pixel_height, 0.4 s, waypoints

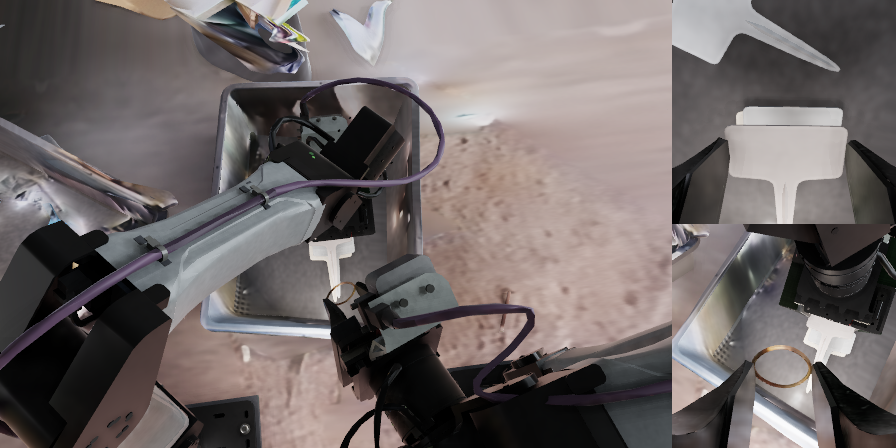R 10 456 106, -48 25 84, 88 6 48, 31. L -11 647 258, -4 91 41, 99 -1 12, 62. Camera 720, 0 93 37, 100 0 0

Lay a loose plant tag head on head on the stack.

R347300264500500500493 L331233050500499500459
